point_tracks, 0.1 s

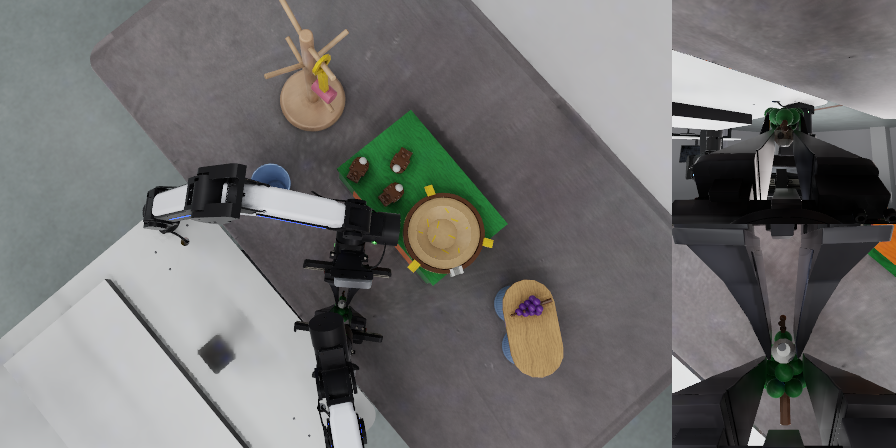R 11 176 1194, 8 -39 92, 99 15 -2, 32. L 13 154 1182, -10 89 45, 99 11 0, 16. Camera 1286, 0 -11 -99
0: (336.6, 344.2, 1.084)
1: (328.7, 308.2, 1.195)
2: (354.0, 312.1, 1.193)
10: (349.1, 248.7, 1.128)
11: (351.5, 301.2, 1.182)
12: (333.7, 299.2, 1.182)

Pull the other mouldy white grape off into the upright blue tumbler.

0: (336.8, 344.5, 1.086)
1: (329.9, 308.6, 1.196)
2: (353.2, 312.3, 1.195)
10: (349.0, 248.4, 1.113)
11: (350.3, 301.9, 1.166)
12: (334.8, 300.1, 1.166)
